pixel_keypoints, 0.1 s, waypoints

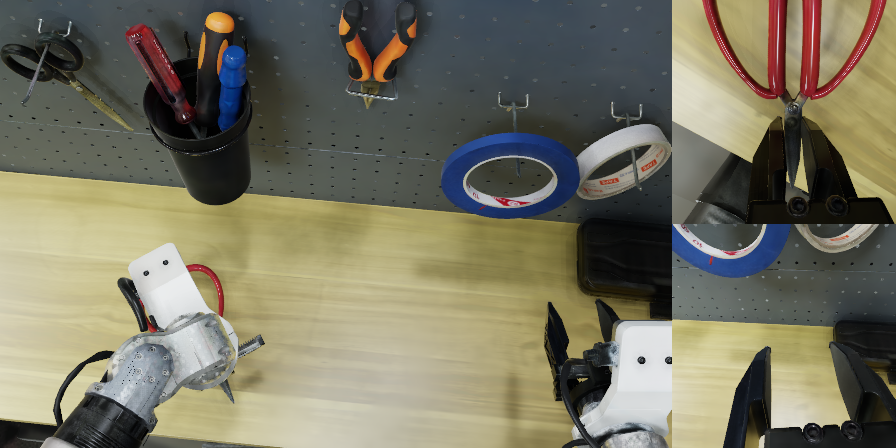R 215 83 654, -5 -71 70, 100 -4 3, 40. L -135 139 772, -10 24 97, 88 -44 20, 12. Camera 826, 0 -37 -93

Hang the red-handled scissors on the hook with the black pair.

R778818499702638499772633499 L365677494383684494366697497
